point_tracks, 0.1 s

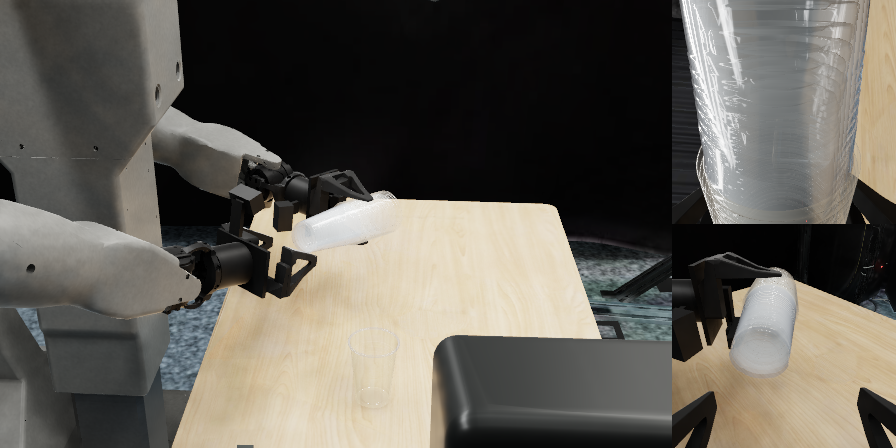R -68 40 1244, 68 -14 72, 72 30 -63, 89. L 42 -7 1374, 75 32 -58, -8 92 39, 69. Camera 760, 0 -89 -45
0: (221.8, 267.0, 1.158)
1: (262.1, 240.3, 1.278)
2: (314.6, 265.0, 1.210)
10: (306.8, 196.9, 1.444)
11: (360.0, 245.6, 1.392)
12: (365.4, 193.0, 1.357)

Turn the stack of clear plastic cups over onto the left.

0: (230.4, 253.8, 1.182)
1: (268.7, 229.1, 1.302)
2: (321.2, 253.3, 1.234)
10: (310.6, 187.3, 1.442)
11: (367.4, 230.7, 1.391)
12: (368.7, 185.1, 1.356)
